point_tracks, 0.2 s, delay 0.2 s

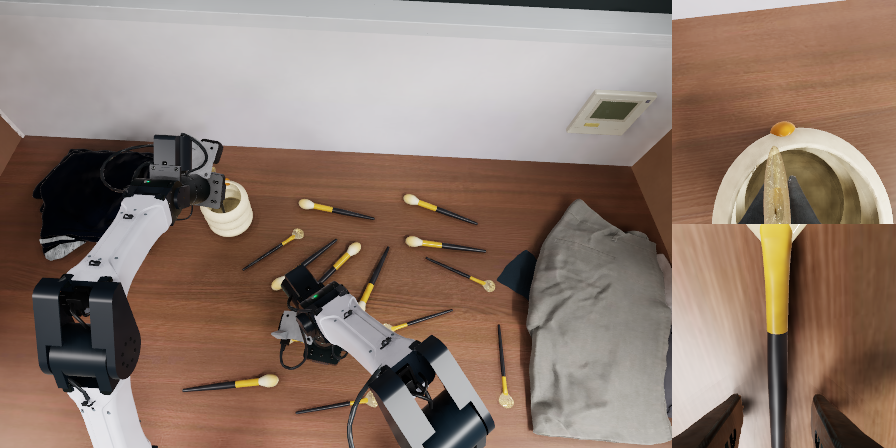R -20 246 877, -2 48 87, 21 -85 48, 33. L -257 -83 922, 15 -16 97, 98 18 -12, 6. Camera 903, 2 -47 -88
0: (326.3, 329.1, 0.772)
1: (323.3, 358.2, 0.864)
2: (328.9, 332.3, 0.890)
10: (188.4, 190.2, 0.805)
11: (221.5, 186.4, 0.920)
12: (210.0, 184.3, 0.923)

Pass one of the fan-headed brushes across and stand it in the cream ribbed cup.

0: (326.8, 330.7, 0.773)
1: (325.5, 351.2, 0.873)
2: (327.6, 341.5, 0.883)
10: (188.4, 190.2, 0.805)
11: (224.9, 187.0, 0.919)
12: (206.6, 183.7, 0.924)
